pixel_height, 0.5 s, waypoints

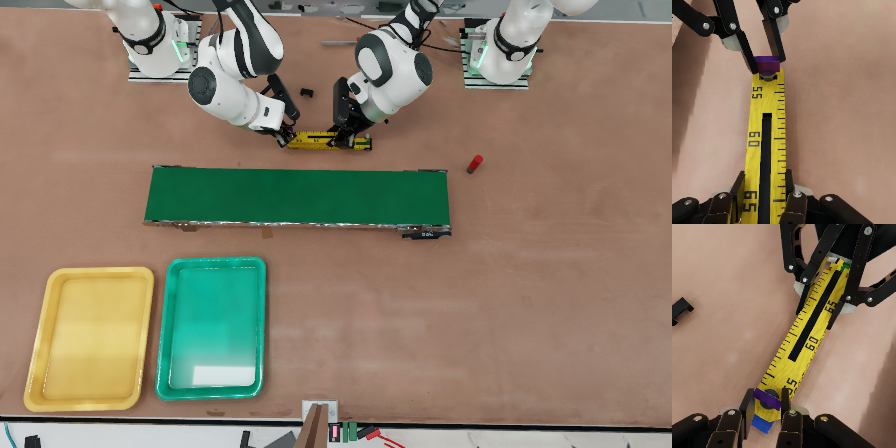R -117 967 587, 40 88 25, 47 4 -88, 26. L -3 1001 590, -58 81 -1, 0 0 100, 35. Camera 1036, 1 95 32, 100 -1 0

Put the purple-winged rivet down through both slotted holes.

R289133065498499494474 L331139028501500499466
